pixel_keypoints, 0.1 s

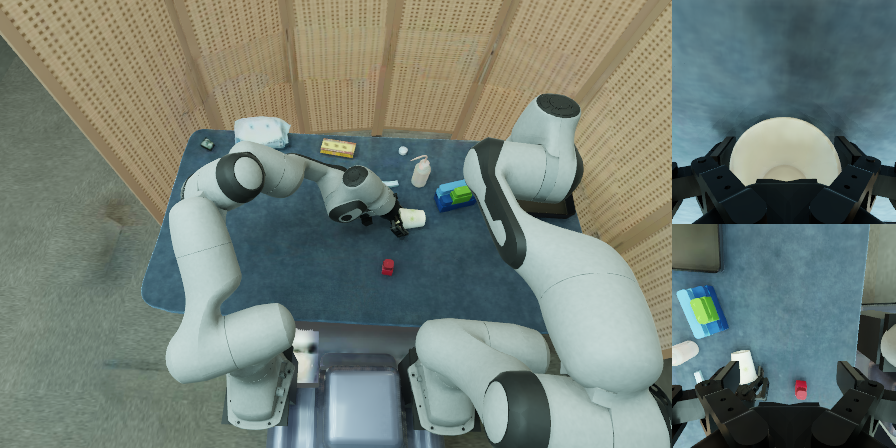R 369 -46 936, 1 46 89, -4 89 -46, 85. L 222 -9 1303, 53 37 77, -9 -87 48, 85. Camera 1158, 0 -47 -88

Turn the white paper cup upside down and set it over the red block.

R672429500650444500656500500 L550475498564479495568513502
